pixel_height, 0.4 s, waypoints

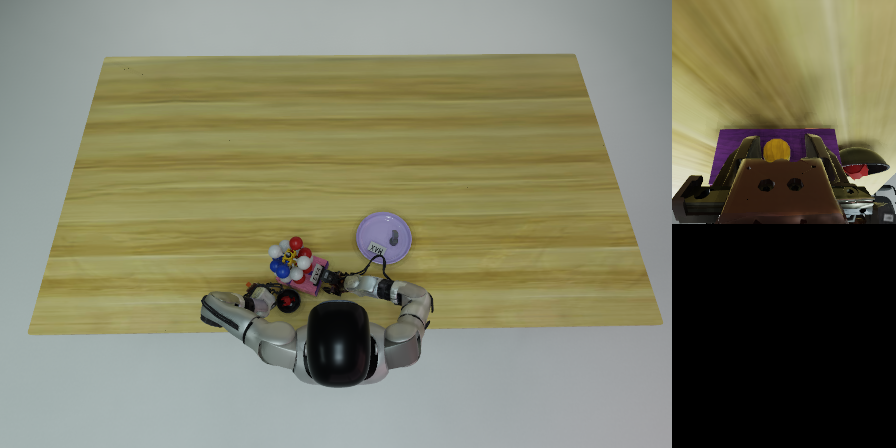R -51 1203 246, -61 77 21, -34 -1 -94, 38. L -292 1184 222, -37 86 35, 67 -1 74, 13. Camera 1230, -2 93 36, 100 2 0

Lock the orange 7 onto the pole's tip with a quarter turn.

R326281032502501502501 L254289046500500500487
